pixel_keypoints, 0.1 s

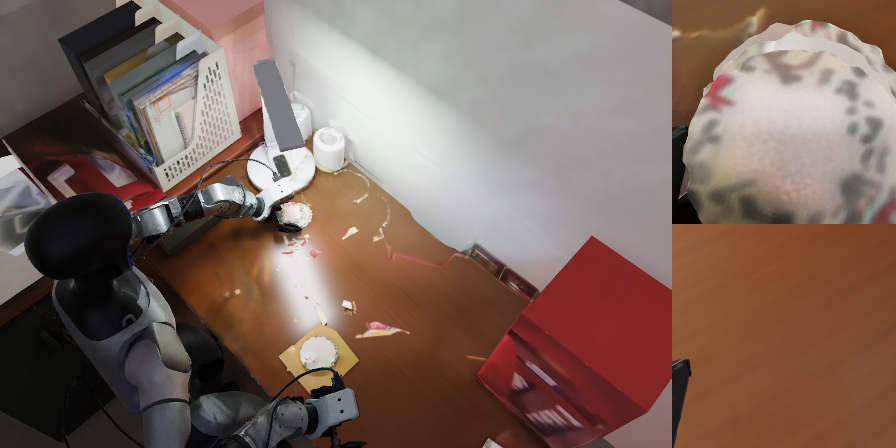R 35 353 1020, 75 21 63, 21 83 -52, 81. L -109 -21 1377, 66 16 73, 38 77 -51, 81. Camera 1154, 0 -55 -84

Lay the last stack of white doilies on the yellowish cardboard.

R468791500513747501526836499 L418478508459505516450477500
